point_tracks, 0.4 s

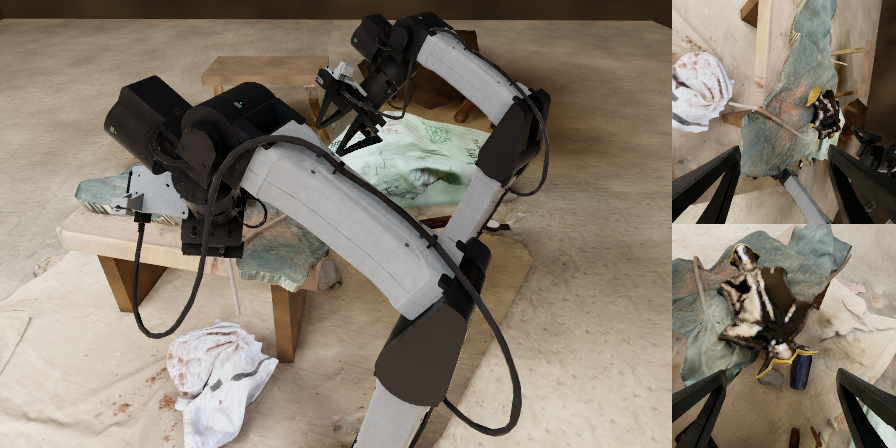R -8 -165 884, -71 68 18, -41 -61 68, 98. L -147 -14 611, -15 16 98, 5 -98 17, 77. Camera 704, -1 -83 -56
0: (378.5, 87.9, 0.862)
1: (345.4, 151.5, 0.844)
2: (319.5, 120.8, 0.924)
10: (212.4, 192.3, 0.494)
11: (225.3, 177.0, 0.620)
12: (218.5, 250.9, 0.603)

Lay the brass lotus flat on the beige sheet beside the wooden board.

0: (365.0, 96.3, 0.898)
1: (343.8, 161.3, 0.876)
2: (302.3, 127.1, 0.924)
10: (212.5, 192.2, 0.494)
11: (225.4, 177.0, 0.619)
12: (218.5, 250.8, 0.603)
